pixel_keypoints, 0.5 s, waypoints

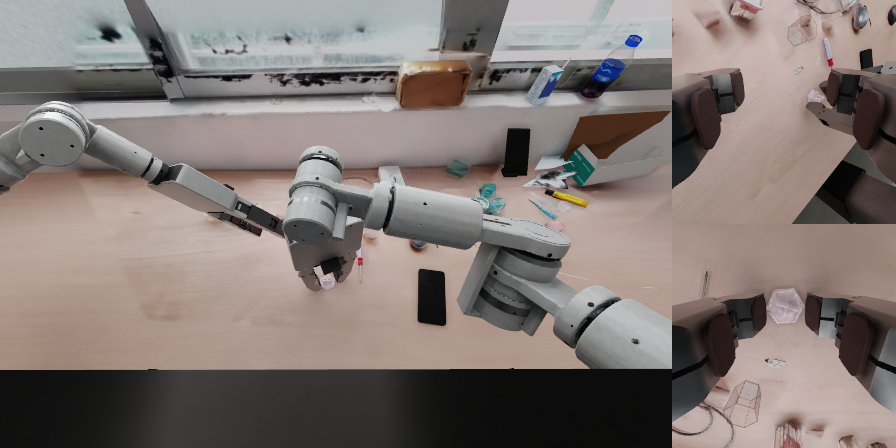R -24 150 851, -1 53 85, -94 27 -18, 53. L -165 17 814, 61 40 69, 73 6 -68, 102. Base. Head 0 58. Camera 822, 0 -53 -85

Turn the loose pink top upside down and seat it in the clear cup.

R490554502499580498483588505 L397480500450513503423508497 B500500500 E500500
